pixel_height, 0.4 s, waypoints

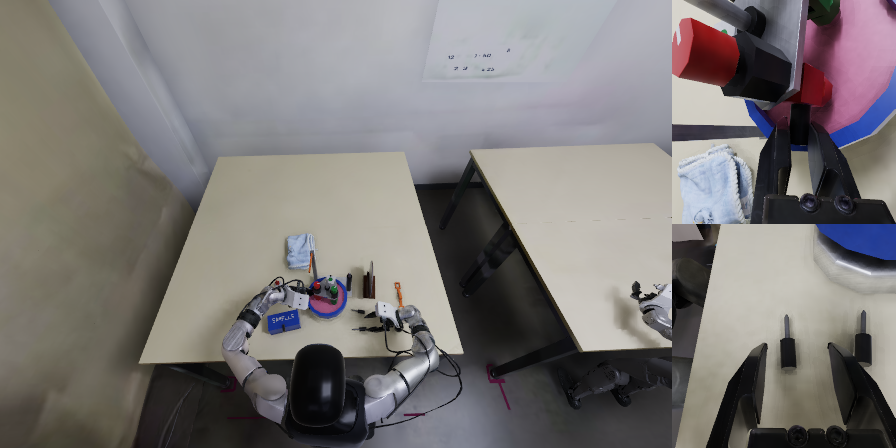R 105 1026 326, -87 50 -1, 1 5 100, 42. L -115 968 425, 70 63 34, -19 62 -76, 14. Camera 1072, -1 79 62, 100 2 0

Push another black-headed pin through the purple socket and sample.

R372327031503496497501 L310293103500500500486
